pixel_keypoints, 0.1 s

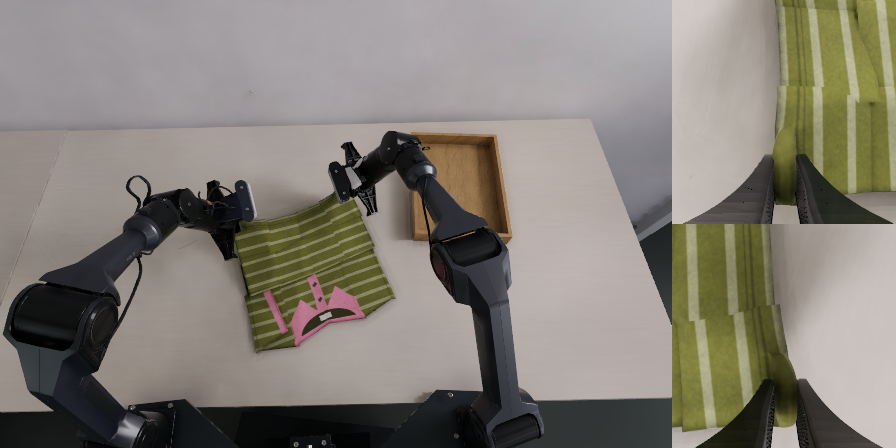R 18 -80 964, -45 27 85, -34 -93 12, 12. L -208 0 907, 28 12 95, 28 94 -20, 12. Camera 887, -1 -46 -89

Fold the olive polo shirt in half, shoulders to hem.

R541391416512425430509412427 L363455431398474443397459439
